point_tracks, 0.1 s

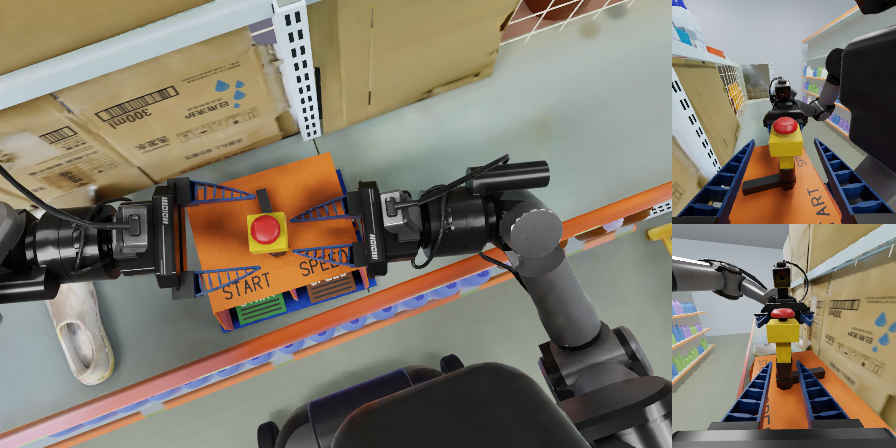R -44 15 686, -99 10 -2, -10 -98 19, 35. L -106 11 637, 100 -9 3, 9 98 -17, 81. Camera 846, 0 -19 -98
0: (394.4, 226.2, 0.688)
1: (303.6, 257.0, 0.681)
2: (299.7, 214.8, 0.691)
10: (145.7, 242.0, 0.633)
11: (250.1, 275.3, 0.628)
12: (244.5, 191.7, 0.645)

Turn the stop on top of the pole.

0: (394.4, 226.1, 0.688)
1: (303.6, 257.1, 0.681)
2: (299.6, 214.7, 0.692)
10: (143.7, 243.7, 0.636)
11: (247.3, 277.2, 0.631)
12: (242.3, 194.1, 0.649)
